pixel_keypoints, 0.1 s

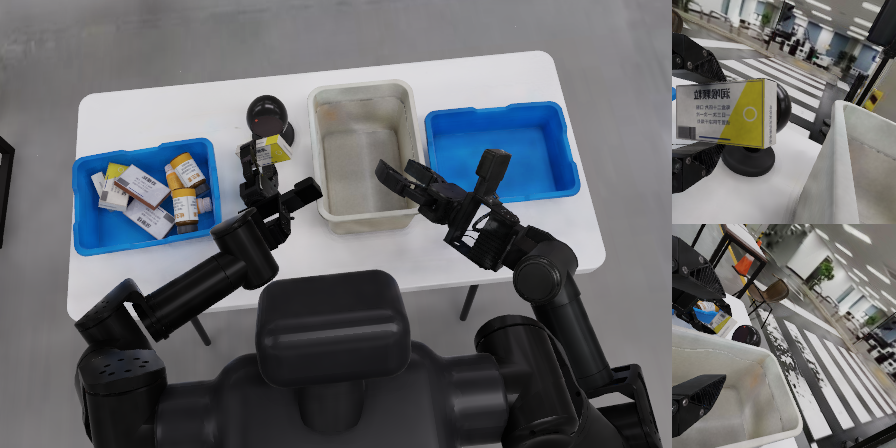R 105 -109 1107, -62 -55 56, 70 -7 71, 80. L -168 -154 1312, -12 -74 67, 47 55 69, 58. Camera 1296, -2 -35 -94

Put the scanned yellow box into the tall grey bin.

R598451495531410494560415497 L422457486427403473418387494
